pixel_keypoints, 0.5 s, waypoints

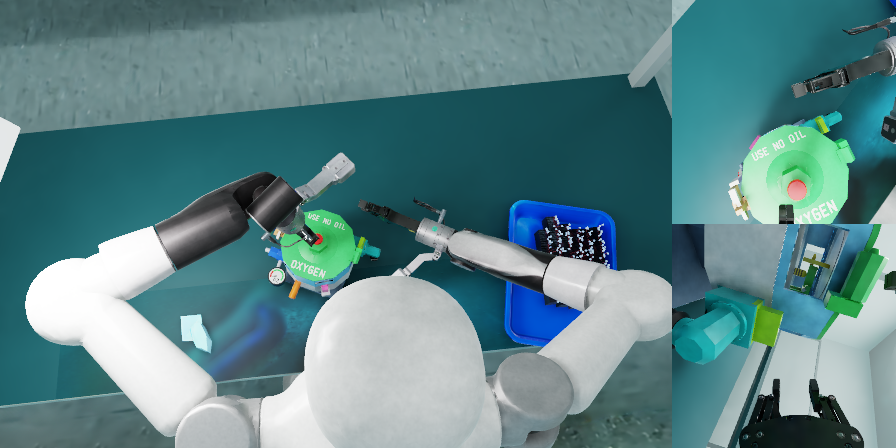R 73 -40 1198, -88 -38 28, -24 -16 -96, 34. L -63 19 1093, 17 19 97, 69 68 -26, 0. Camera 1260, -1 -36 -93

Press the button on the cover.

R577503500533479503529472498 L477482503483520499478509500
